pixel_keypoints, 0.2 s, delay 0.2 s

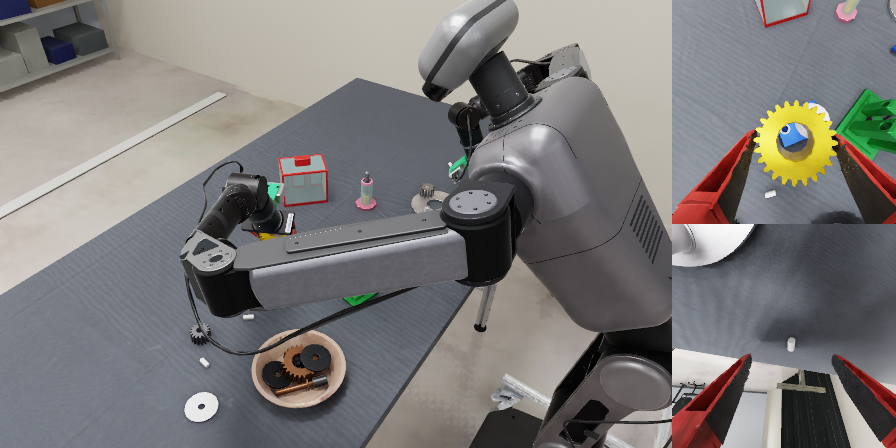R 435 -109 1510, 42 76 50, 20 -62 76, 89. L -135 24 1198, 13 36 92, 98 10 -18, 76. Camera 906, 0 -78 -63

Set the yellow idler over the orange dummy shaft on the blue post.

R641390500653460498652426502 L447485518471520516449512514
